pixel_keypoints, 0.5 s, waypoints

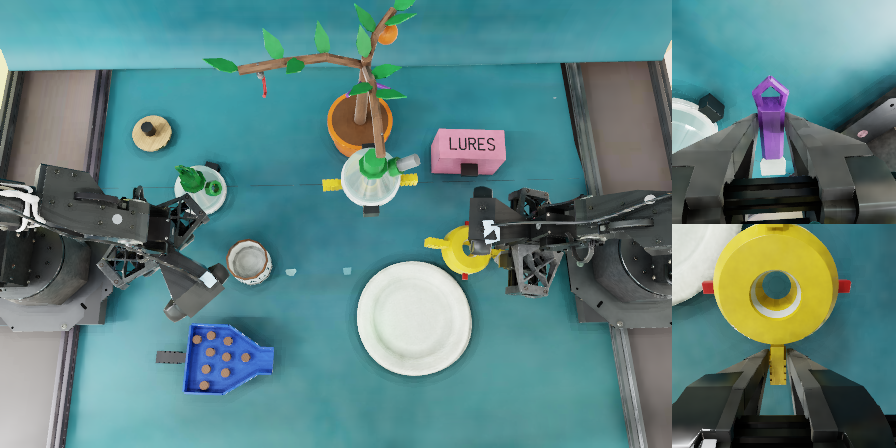R 259 46 759, -21 24 95, 13 -95 27, 12. L -262 35 739, -16 18 97, -72 65 -24, 17. Camera 796, 0 -26 -97

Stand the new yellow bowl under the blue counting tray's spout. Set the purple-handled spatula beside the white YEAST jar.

R709601474637646434634626433 L303480394317544399332539394
